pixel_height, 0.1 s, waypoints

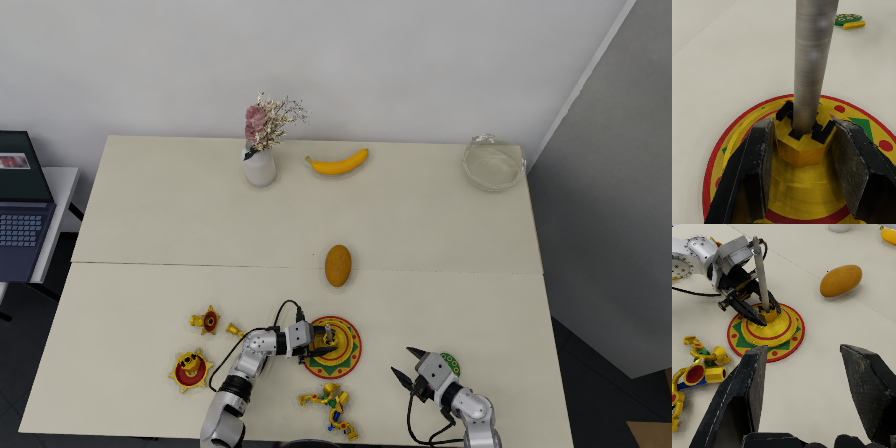R 117 951 185, -68 41 61, 67 0 74, 44. L -28 1070 255, 94 31 14, 14 1 -99, 32. Camera 1107, -1 89 46, 100 2 0

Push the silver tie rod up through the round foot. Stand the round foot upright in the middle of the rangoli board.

R404360157500500500501 L332341035498501501515
